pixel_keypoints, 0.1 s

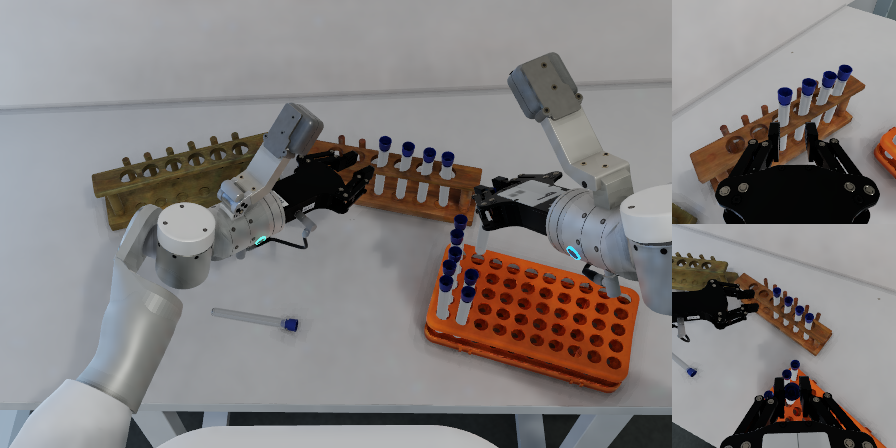R 157 -34 785, -31 -20 93, 90 -39 22, 14. L 26 -70 959, 73 -37 58, 66 61 -44, 23. Camera 878, -3 -56 -83

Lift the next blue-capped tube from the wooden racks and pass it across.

R723484500646455502663444498 L448467505535431504508398506
